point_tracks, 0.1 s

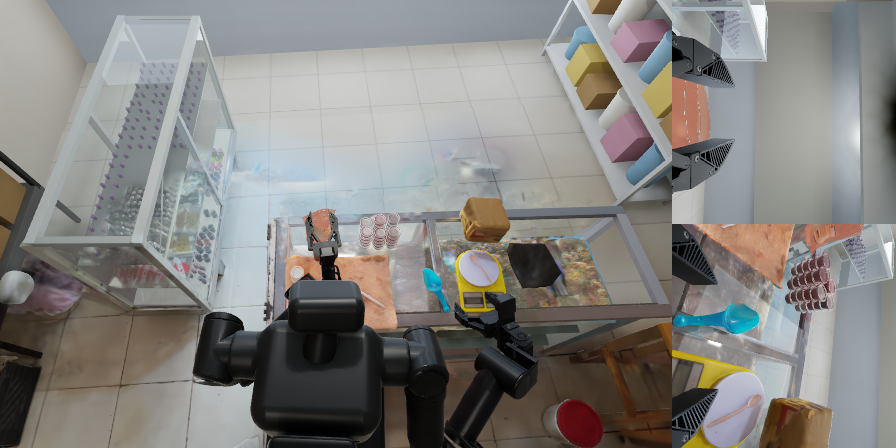R 421 234 1246, -27 -39 88, 95 -28 16, 103. L -53 -36 1313, -14 -91 39, 99 -12 7, 57. Camera 1357, 1 -47 -88
0: (490.9, 319.7, 1.140)
1: (450.5, 303.0, 1.236)
2: (484.8, 291.2, 1.256)
10: (324.8, 246.6, 1.267)
11: (331.6, 212.0, 1.316)
12: (308.9, 214.7, 1.310)

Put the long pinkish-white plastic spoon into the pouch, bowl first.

10: (324.2, 255.5, 1.242)
11: (332.8, 220.5, 1.293)
12: (309.3, 222.4, 1.289)
